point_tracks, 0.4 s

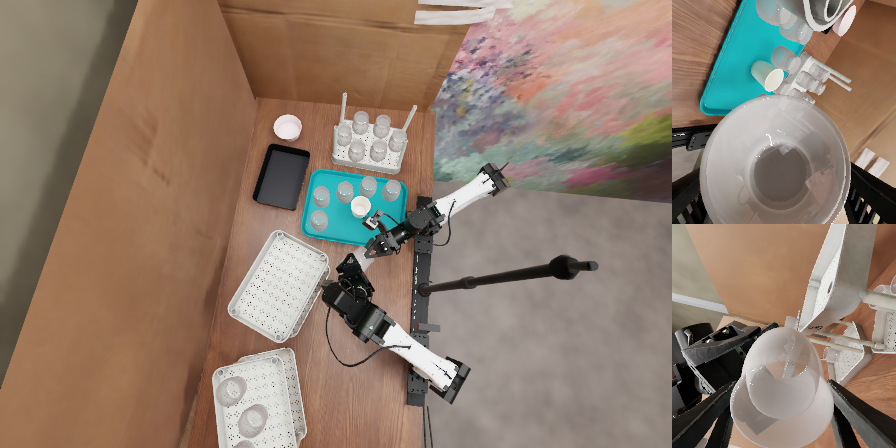R 89 96 1010, -84 48 -24, -19 14 97, 59. L 59 125 990, 6 -61 79, -43 -73 -53, 79. Camera 1310, 0 -27 -96
0: (396.7, 236.0, 1.038)
1: (369.1, 254.8, 0.971)
2: (361.8, 256.0, 1.048)
10: (355.4, 297.2, 0.895)
11: (349.0, 254.5, 0.964)
12: (362.3, 276.4, 1.016)

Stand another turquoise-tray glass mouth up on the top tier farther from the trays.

0: (396.7, 236.0, 1.038)
1: (368.2, 255.0, 0.980)
2: (362.5, 255.8, 1.039)
10: (354.4, 296.9, 0.901)
11: (350.2, 257.9, 0.978)
12: (360.2, 273.8, 1.015)
